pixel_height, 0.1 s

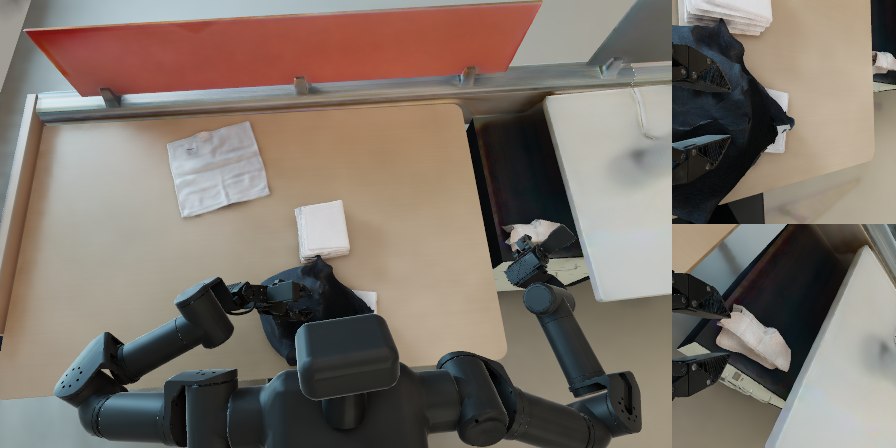R 583 1200 368, 46 75 48, 65 9 -75, 38. L -79 1154 195, 63 78 5, 5 3 -100, 48. Camera 1441, 0 94 35, 100 0 0

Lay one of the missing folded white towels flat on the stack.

R535247242500500500502 L306305280498499502456
